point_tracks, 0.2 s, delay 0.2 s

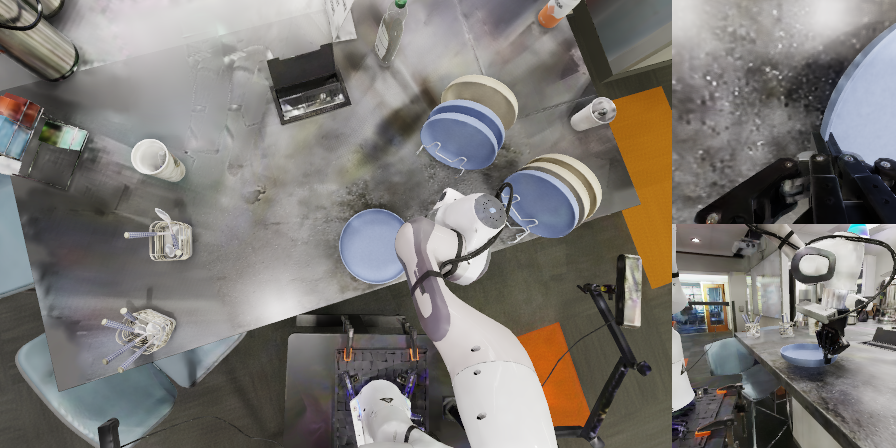R 214 33 945, -21 17 96, -93 26 -26, 5. Camera 988, 6 -9 -99
0: (431.4, 228.8, 0.830)
1: (414.5, 234.4, 0.948)
2: (407.0, 236.7, 0.942)

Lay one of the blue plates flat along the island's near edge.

0: (426.2, 226.0, 0.856)
1: (408.3, 231.3, 0.974)
2: (402.5, 233.5, 0.968)
